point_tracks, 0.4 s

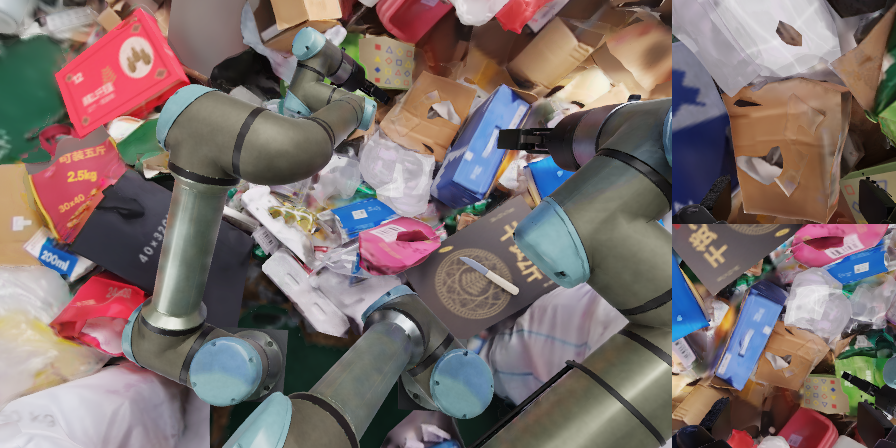R 310 -128 592, 4 -21 98, -100 -6 3, 88. L 124 -381 1128, 63 13 77, -59 -57 58, 87. Camera 1253, 0 -29 -96
0: (580.2, 141.6, 0.475)
1: (570.1, 143.7, 0.591)
2: (500.0, 140.3, 0.594)
10: (353.8, 78.3, 1.035)
11: (366.2, 88.9, 1.159)
12: (389.9, 102.4, 1.097)

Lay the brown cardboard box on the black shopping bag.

10: (366.6, 81.0, 1.126)
11: (378.8, 91.7, 1.247)
12: (399.5, 104.8, 1.181)
